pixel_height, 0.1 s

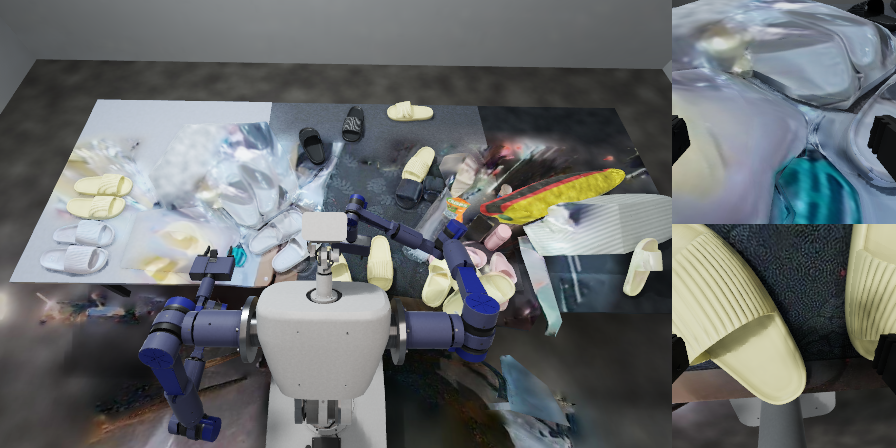R 71 1273 544, 4 100 -2, 98 -5 -19, 82. L -460 1270 569, 0 35 94, 100 2 0, 82. Camera 1412, 1 88 48, 100 -1 0

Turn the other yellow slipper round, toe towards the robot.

R342254140498549497501 L220249143500500500500
